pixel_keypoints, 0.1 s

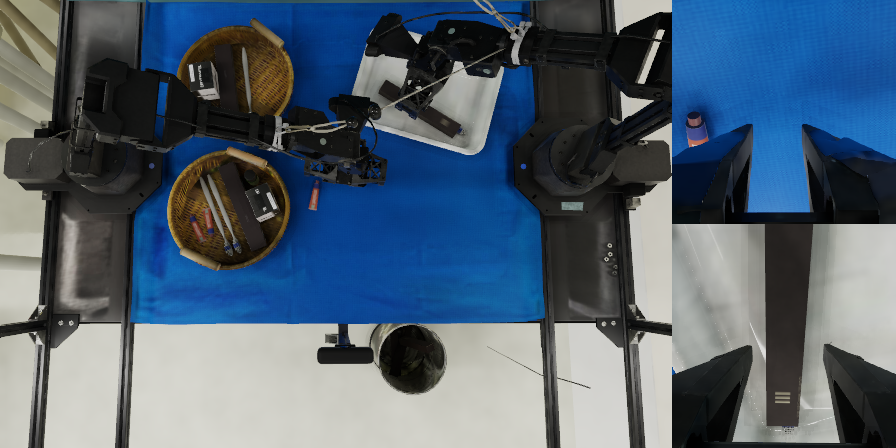R 167 -258 919, 0 12 99, 53 -84 11, 38. L 14 -95 940, -1 12 99, 99 13 -1, 25. Camera 958, 1 -12 -99

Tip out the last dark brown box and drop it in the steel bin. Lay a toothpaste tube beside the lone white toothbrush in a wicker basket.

R591272530571330526587293526 L497416500509441500484436500
